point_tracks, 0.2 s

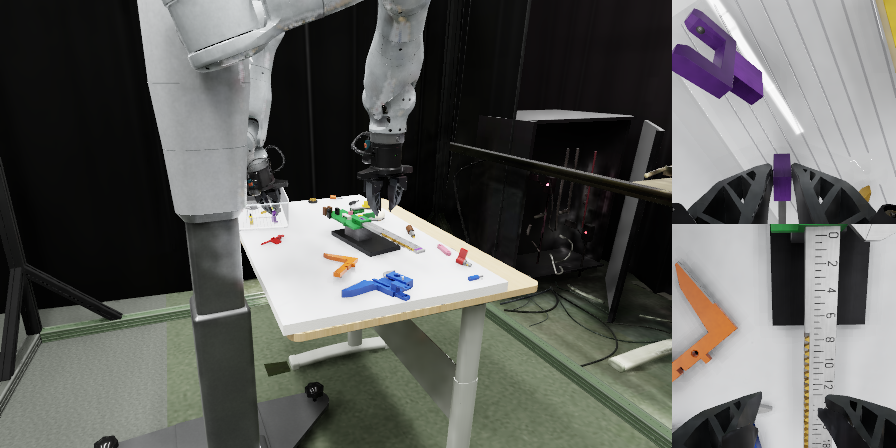R 116 -34 1016, -1 94 33, 86 -17 49, 38. L -196 -41 1371, 23 81 53, -96 9 28, 10. Camera 422, 0 -95 -32
0: (387.7, 158.6, 0.976)
1: (375.3, 211.3, 1.001)
2: (395.2, 207.6, 1.030)
10: (261.7, 178.0, 1.308)
11: (269.7, 211.5, 1.376)
12: (278.3, 210.5, 1.367)

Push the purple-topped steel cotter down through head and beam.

0: (387.9, 159.6, 0.974)
1: (376.1, 212.4, 1.001)
2: (395.5, 208.0, 1.031)
10: (260.1, 178.0, 1.302)
11: (269.7, 211.4, 1.369)
12: (275.5, 210.8, 1.363)
